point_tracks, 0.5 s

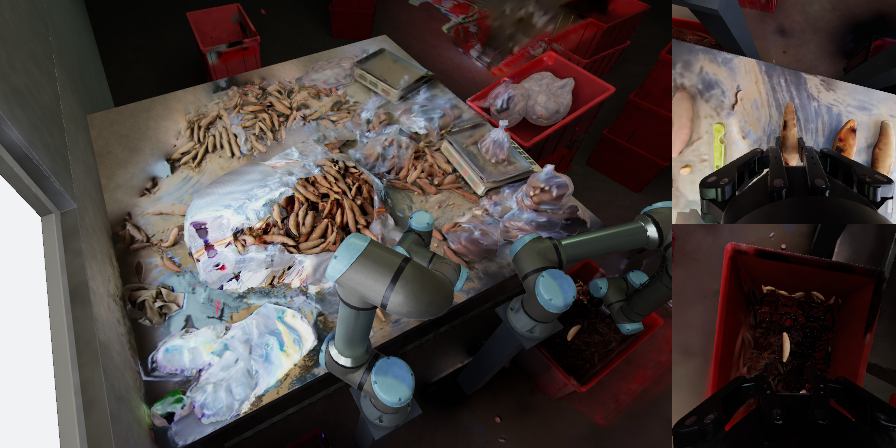R 1161 401 1777, -1 61 79, -65 -61 46, 61. L 279 196 1427, 7 67 74, -75 52 -40, 29. Camera 2071, 0 -61 -80
0: (611.4, 301.8, 1.682)
1: (605.1, 320.5, 1.758)
2: (587.9, 307.6, 1.795)
10: (416.6, 258.4, 1.338)
11: (409.3, 282.6, 1.417)
12: (418.5, 274.7, 1.437)

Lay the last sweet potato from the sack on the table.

0: (611.3, 301.8, 1.681)
1: (605.1, 320.4, 1.758)
2: (587.9, 307.6, 1.795)
10: (416.0, 260.4, 1.347)
11: (407.0, 286.1, 1.422)
12: (419.8, 275.0, 1.449)
